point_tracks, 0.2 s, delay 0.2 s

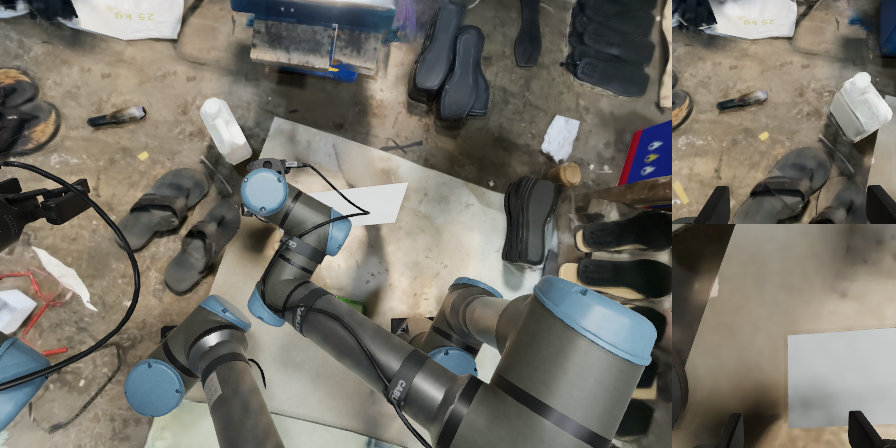R -147 -32 852, -9 5 99, 99 -7 9, 70. L -408 -57 491, -9 -45 89, 100 0 10, 88. Camera 949, 10 -4 -99
0: (272.6, 206.5, 0.733)
1: (258.9, 212.5, 0.848)
2: (295.2, 210.1, 0.856)
10: (-17.0, 220.9, 0.385)
11: (92.3, 184.9, 0.497)
12: (11.9, 184.1, 0.486)

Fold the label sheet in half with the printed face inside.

0: (274.2, 207.9, 0.758)
1: (265.3, 213.3, 0.874)
2: (291.2, 211.5, 0.880)
